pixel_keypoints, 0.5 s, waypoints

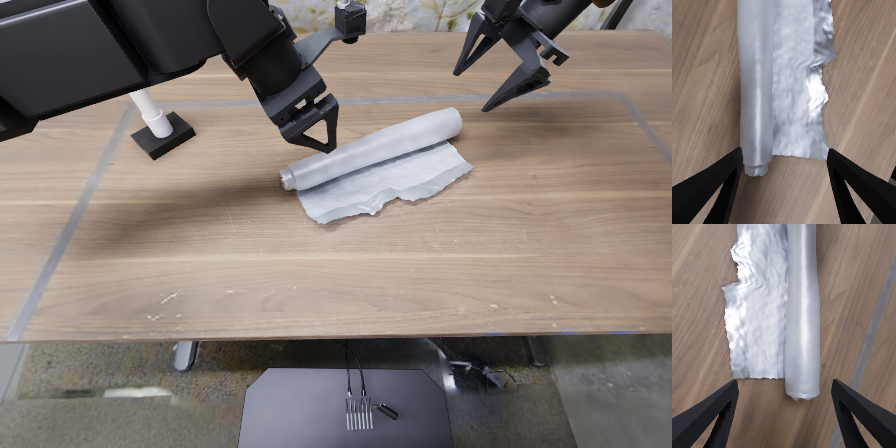R 200 -198 428, -47 50 73, -41 -85 32, 72. L -24 -124 391, 40 39 83, 40 74 -54, 66. Base. Camera 412, 0 -51 -86

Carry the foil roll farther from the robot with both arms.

done
